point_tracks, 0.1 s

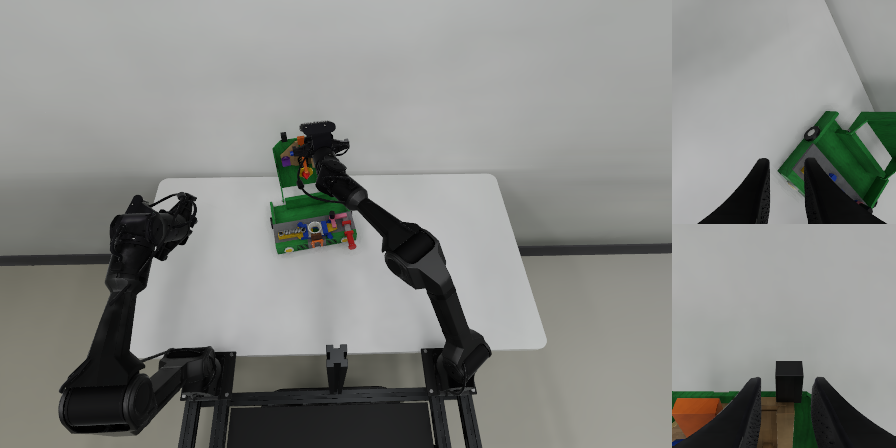R -53 -243 958, -19 -63 76, 98 -17 11, 26. L -335 2 795, -4 -3 100, 47 -88 -1, 16. Camera 991, 1 -50 -87
0: (323.8, 156.4, 0.868)
1: (308.1, 136.5, 0.956)
2: (324.8, 134.2, 0.961)
10: (164.1, 227.4, 0.675)
11: (191.7, 218.1, 0.794)
12: (184.5, 232.0, 0.795)

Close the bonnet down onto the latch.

0: (322.8, 154.1, 0.875)
1: (307.6, 134.5, 0.963)
2: (323.8, 132.3, 0.968)
10: (164.1, 227.4, 0.675)
11: (191.8, 217.9, 0.794)
12: (184.4, 232.1, 0.795)
